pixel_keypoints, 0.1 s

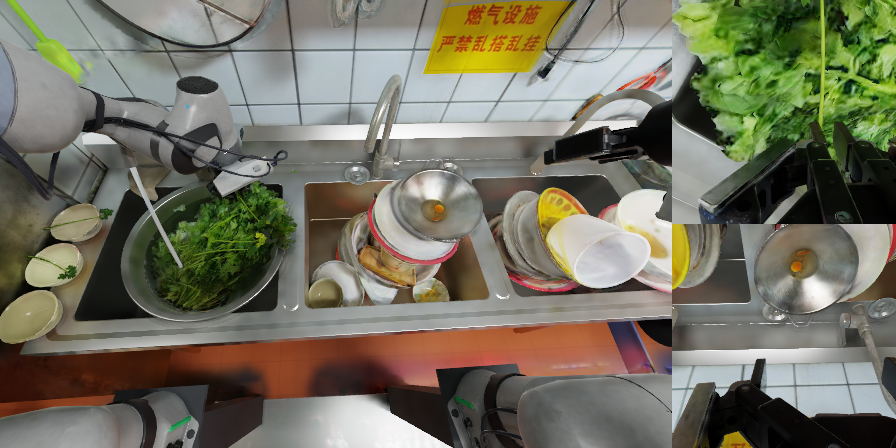R 375 -104 423, -7 -2 100, -100 4 -7, 88. L -286 -83 777, -11 49 86, -76 52 -39, 15. Camera 937, 3 -50 -87

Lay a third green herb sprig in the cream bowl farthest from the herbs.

L394416518398459519407454514
